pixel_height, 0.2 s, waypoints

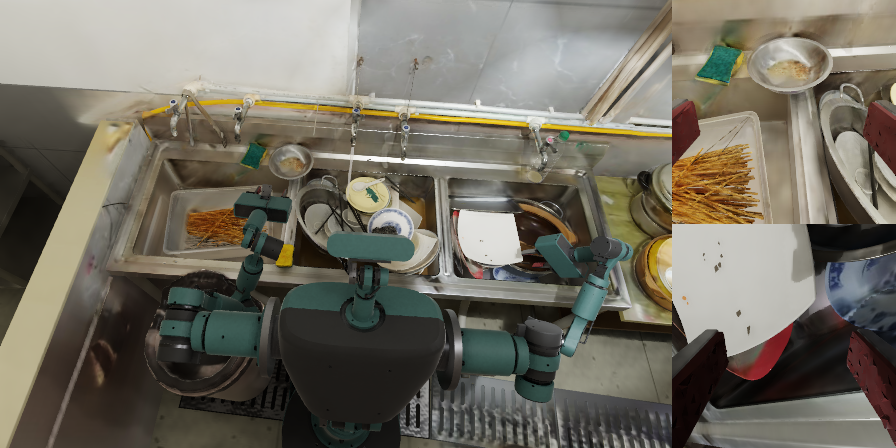R 663 1209 505, -41 87 28, 68 50 -53, 52. L -184 1059 663, 9 54 84, 99 4 -12, 73. Camera 1464, 1 89 46, 100 -2 0

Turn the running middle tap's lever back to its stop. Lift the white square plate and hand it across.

R537256244489510519499 L299165491502500498491
